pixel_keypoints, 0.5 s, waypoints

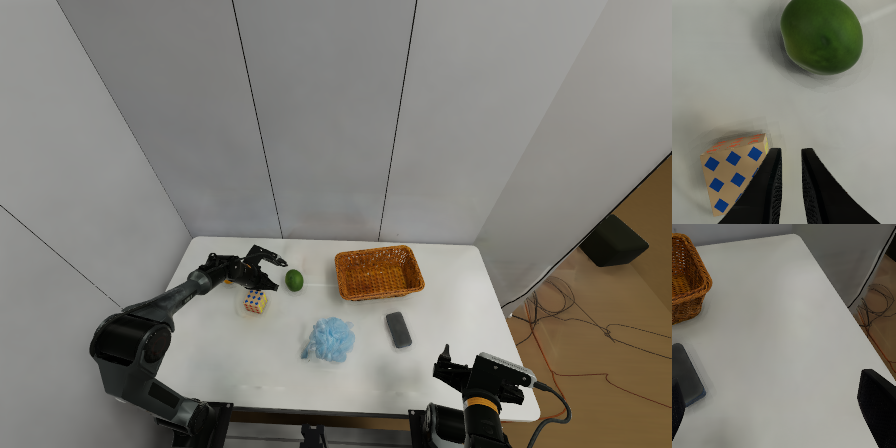R 303 299 628, 32 -27 91, 94 19 -28, 100. L -229 187 896, 21 37 90, 91 26 -32, 11. Camera 915, 0 -69 -73

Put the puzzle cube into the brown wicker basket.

R642767500 L391594468426613465391600478
